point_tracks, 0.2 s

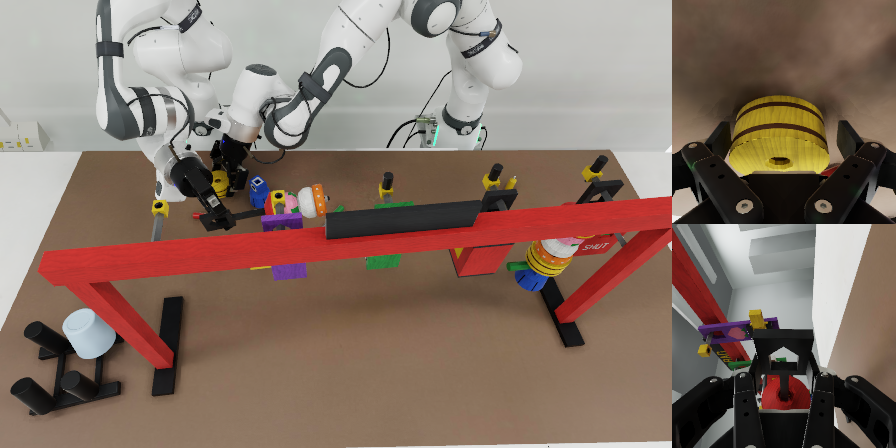R -218 -13 808, 62 62 -48, 10 55 83, 46. L -314 -103 1137, -42 73 54, 58 67 -47, 87. Camera 876, 2 -58 -81
0: (196.1, 182.5, 0.866)
1: (218.6, 207.7, 0.781)
2: (229.7, 226.8, 0.836)
10: (234.0, 150.1, 1.072)
11: (230.4, 198.9, 1.112)
12: (213.0, 174.4, 1.162)

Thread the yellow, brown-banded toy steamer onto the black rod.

0: (196.0, 182.5, 0.866)
1: (222.0, 213.7, 0.797)
2: (226.5, 221.4, 0.819)
10: (231.2, 150.8, 1.074)
11: (224.1, 194.7, 1.122)
12: (213.7, 180.0, 1.153)
